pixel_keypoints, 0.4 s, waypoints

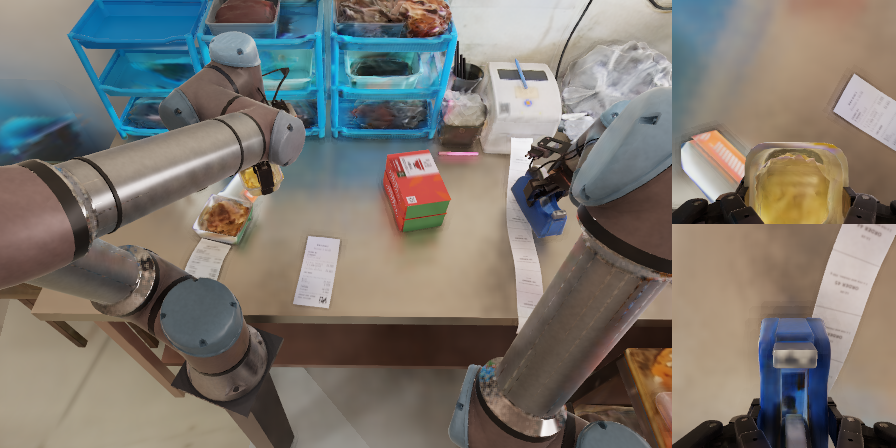R 485 -58 1015, -4 38 92, -99 13 -10, 57. L -162 -96 937, 0 60 80, 38 74 -56, 73. Camera 852, -1 -60 -80

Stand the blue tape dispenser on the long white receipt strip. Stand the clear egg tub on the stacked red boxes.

R721436530703470525689473528 L504357522507432532498407508
